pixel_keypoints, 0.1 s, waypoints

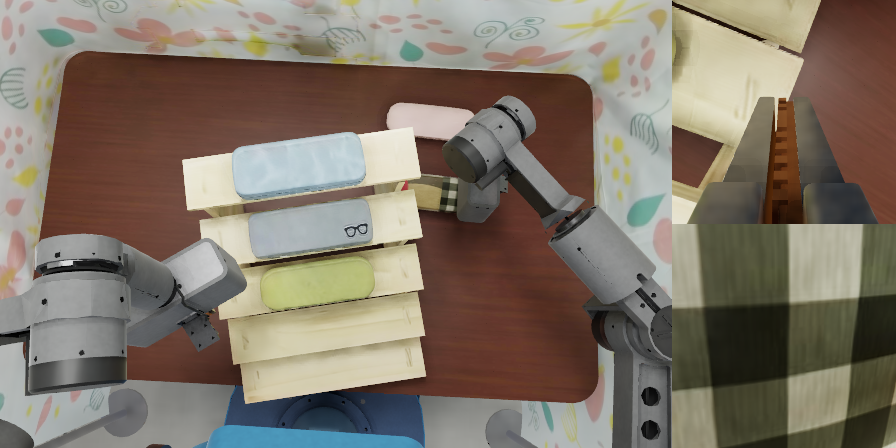R 225 -51 926, 3 27 96, -11 96 -26, 61. L -162 105 658, 7 28 96, -86 50 -8, 0. Camera 940, 0 -17 -98

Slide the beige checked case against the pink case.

R637402503623405501621465508 L335602501364632500378620500
